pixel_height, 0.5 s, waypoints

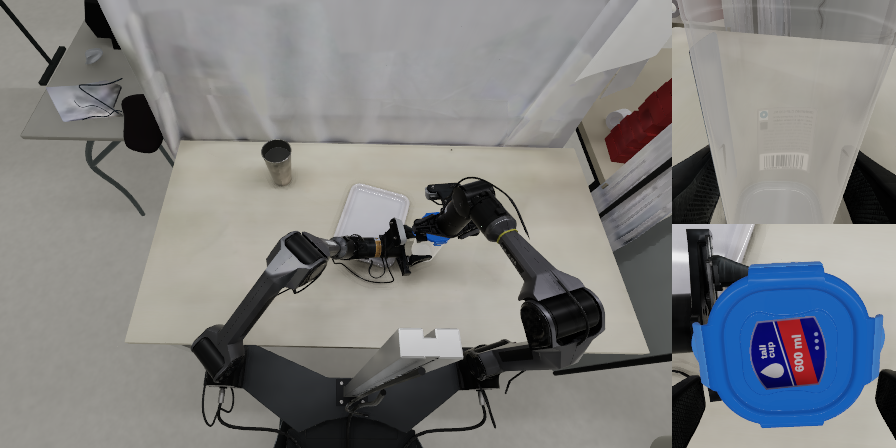R 266 795 377, -2 100 9, 99 1 11, 99. L 256 915 399, 98 18 12, 12 -1 -99, 65. Camera 969, 1 89 46, 100 -1 0

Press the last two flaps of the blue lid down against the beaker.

R438235165497500499480 L423246054500500500487
